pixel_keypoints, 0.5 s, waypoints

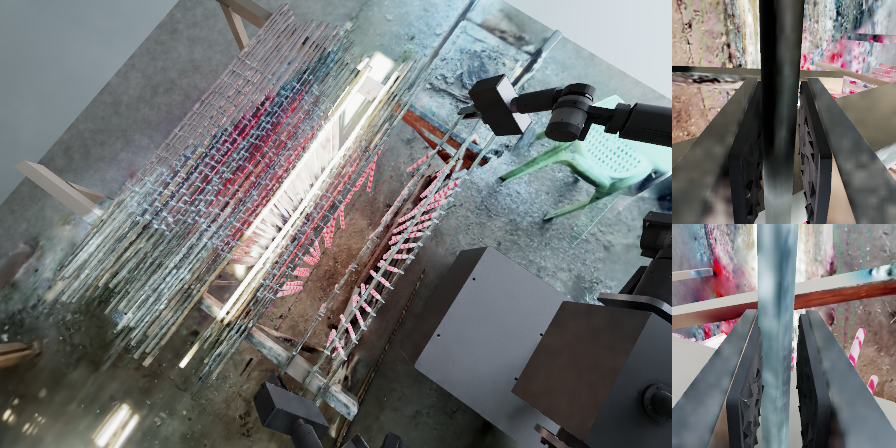R 372 -320 917, -41 -19 89, 68 59 44, 10. L -151 391 795, -46 -18 87, -67 -56 -48, 10. Camera 1544, 0 -15 -99

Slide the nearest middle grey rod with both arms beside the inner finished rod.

R670331498631336501634344496 L467795494446742499454746494
